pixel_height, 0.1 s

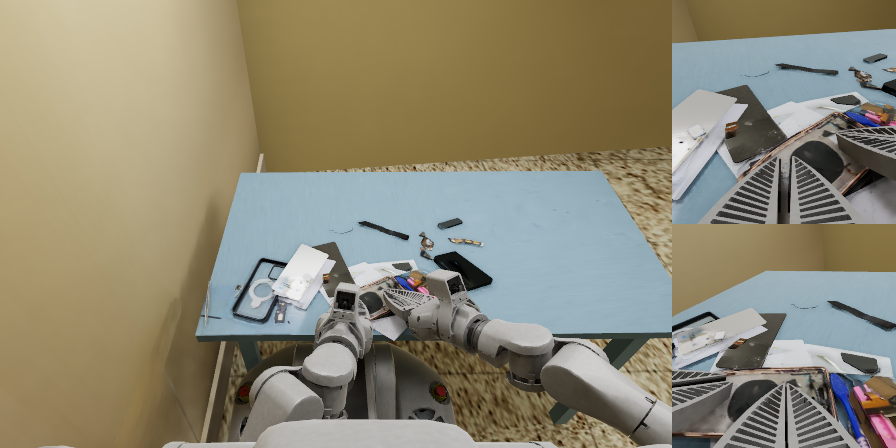R 109 774 550, -54 49 68, 82 15 55, 0. L 34 773 526, 15 58 80, 98 1 -19, 8. Camera 795, 0 71 70, 100 0 0

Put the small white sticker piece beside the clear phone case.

R388295021500500500500 L351304021500499501492
